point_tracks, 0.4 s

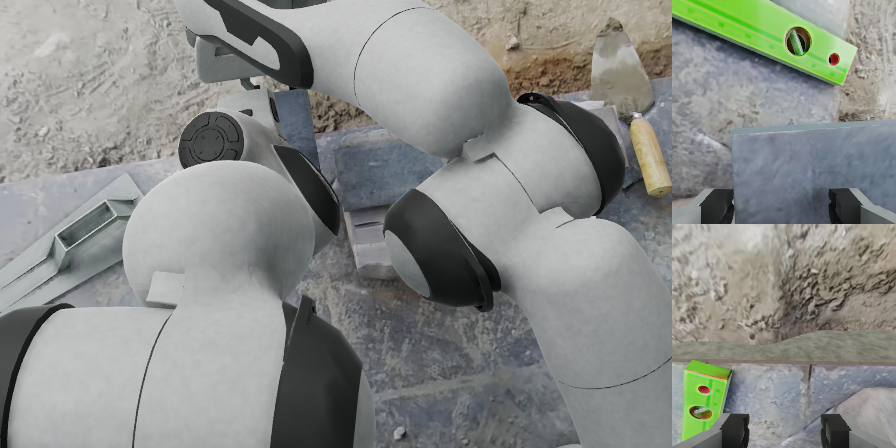R -86 -188 1066, 6 71 70, 99 -16 7, 40. L -70 -62 999, 18 4 98, -18 -98 8, 52. Camera 1059, 0 -30 -96
0: (263.9, 12.7, 0.982)
1: (253.8, 93.3, 1.064)
2: (296.2, 87.1, 1.068)
10: (257.6, 166.1, 0.881)
11: (278.1, 150.5, 1.002)
12: (287.8, 203.5, 0.997)

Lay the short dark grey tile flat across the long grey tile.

0: (257.8, 12.8, 0.939)
1: (250.0, 101.2, 1.013)
2: (294.1, 94.6, 1.015)
10: (248.9, 138.4, 0.833)
11: (269.7, 122.5, 0.953)
12: (280.7, 177.6, 0.950)
